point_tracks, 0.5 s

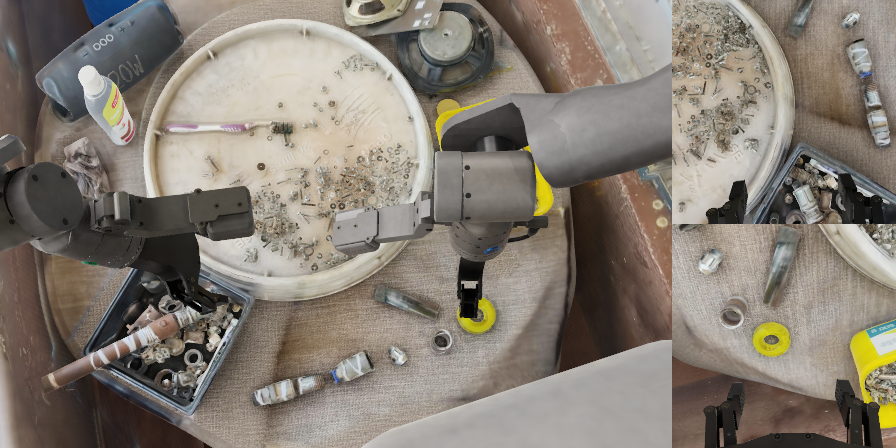R 148 55 812, 12 34 93, 3 -94 33, 71. L -134 46 787, 47 23 85, 14 93 -33, 72. Camera 915, 0 -33 -94
0: (472.5, 239.5, 0.700)
1: (467.2, 311.8, 0.797)
2: (464.8, 234.7, 0.827)
10: (138.4, 243.3, 0.684)
11: (218.8, 305.9, 0.771)
12: (211.5, 227.1, 0.802)

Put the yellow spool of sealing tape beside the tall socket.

done
